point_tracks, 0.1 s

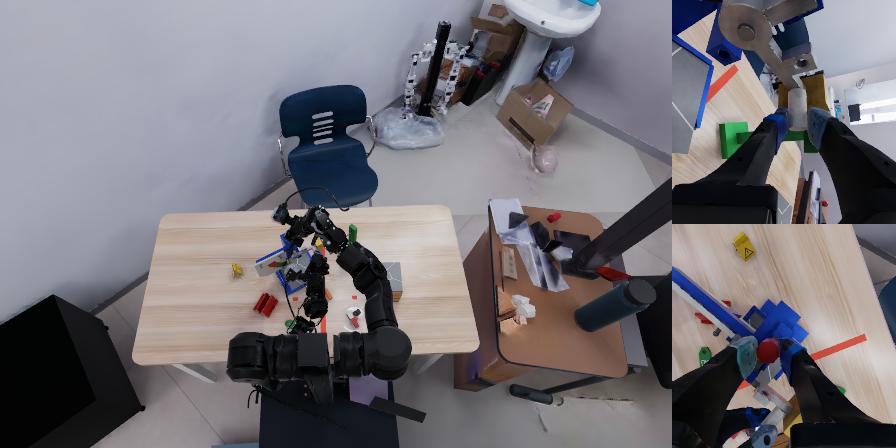R -151 40 1236, -48 27 84, 35 -81 47, 16. L -63 97 1259, -1 -72 69, 39 -64 -66, 15. Camera 1368, 0 -50 -87
0: (304.4, 226.7, 1.136)
1: (286.7, 241.3, 1.228)
2: (291.3, 231.9, 1.245)
10: (315.5, 284.3, 1.176)
11: (318.5, 250.5, 1.247)
12: (314.7, 256.9, 1.270)

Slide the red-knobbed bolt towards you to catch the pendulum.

0: (304.5, 226.0, 1.137)
1: (287.1, 239.3, 1.230)
2: (290.9, 231.8, 1.244)
10: (315.7, 283.6, 1.172)
11: (318.2, 250.0, 1.243)
12: (315.1, 255.2, 1.263)
